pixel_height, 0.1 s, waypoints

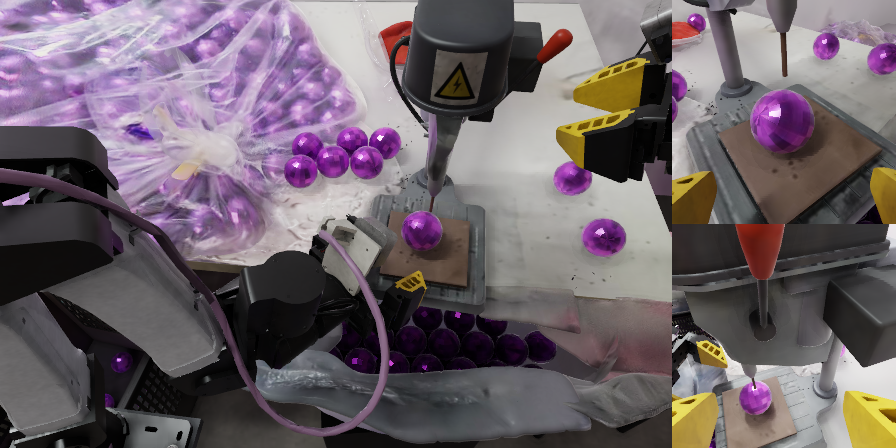R 217 290 347, -82 32 48, 51 1 86, 65. L 37 468 305, 70 24 67, 69 1 -72, 79. Camera 550, -4 79 61, 100 5 0

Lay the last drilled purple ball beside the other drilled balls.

R561145230507496502502 L371262092501497498501
